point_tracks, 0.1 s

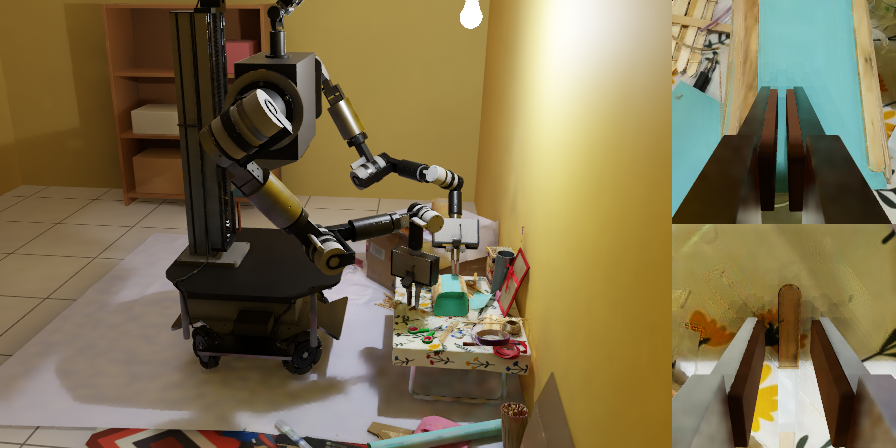R 235 240 1952, 1 94 34, -78 -21 59, 19. L 363 144 1951, -6 94 -34, -100 -3 9, 3. Base. Camera 914, 0 -94 -34
0: (414.6, 266.7, 1.911)
1: (418.7, 304.6, 1.941)
2: (407.7, 301.0, 1.964)
10: (455.3, 234.1, 1.992)
11: (451.4, 271.1, 1.952)
12: (459.1, 271.4, 1.950)
base: (0.000, 0.000, 0.000)

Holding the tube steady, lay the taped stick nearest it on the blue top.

0: (414.5, 268.5, 1.913)
1: (418.5, 306.3, 1.943)
2: (407.5, 302.7, 1.966)
10: (454.9, 235.4, 1.993)
11: (451.1, 272.4, 1.954)
12: (458.7, 272.8, 1.952)
